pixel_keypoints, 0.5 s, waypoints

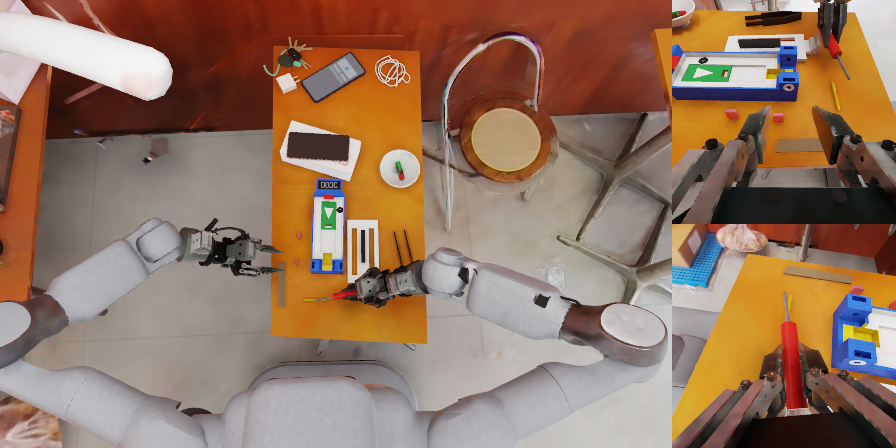R 23 170 1341, -68 24 69, -23 -97 10, 16. L -135 89 1322, 81 17 56, -2 97 -26, 39. Camera 1391, 0 -25 -97

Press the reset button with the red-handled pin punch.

R537515473508514492505504483 L398546500443576499444536501
